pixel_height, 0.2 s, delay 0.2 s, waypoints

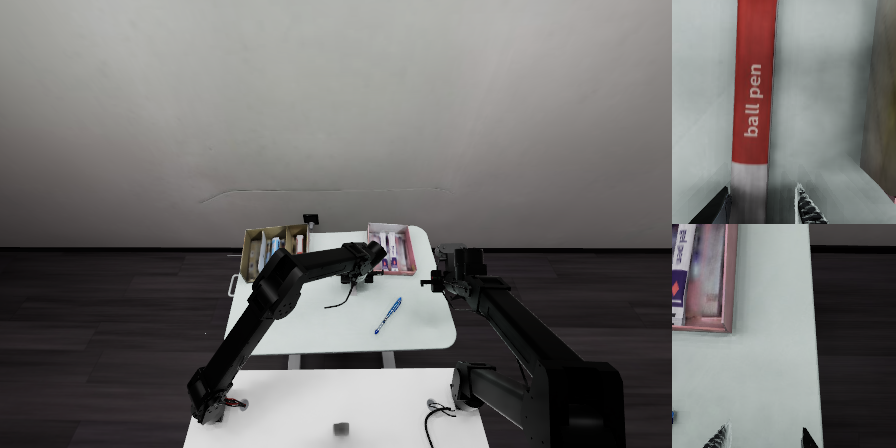R 299 729 383, 1 83 55, 100 0 -1, 34. L 47 847 457, -1 94 33, 100 1 0, 32. Camera 863, -2 77 64, 100 3 0

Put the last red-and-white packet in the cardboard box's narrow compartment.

R443279134500500501499 L354278014500501500502
